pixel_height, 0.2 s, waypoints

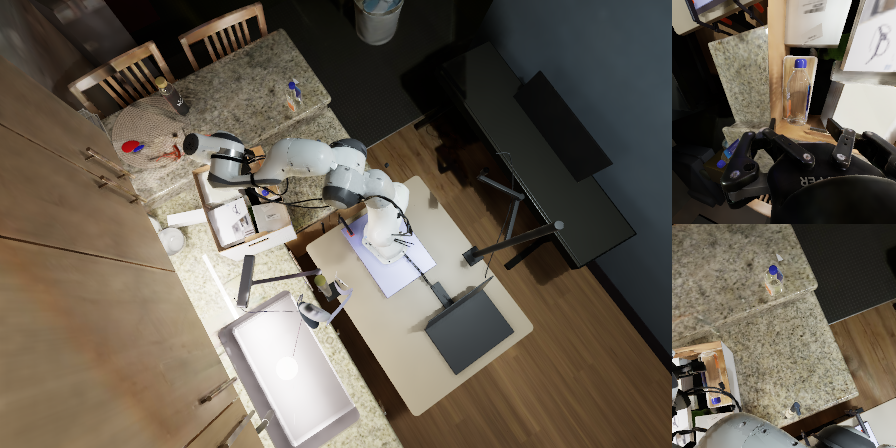R -370 1304 550, 24 95 20, -87 30 -39, 88. Camera 1631, 0 97 23, 100 0 0

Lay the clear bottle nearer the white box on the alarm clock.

done
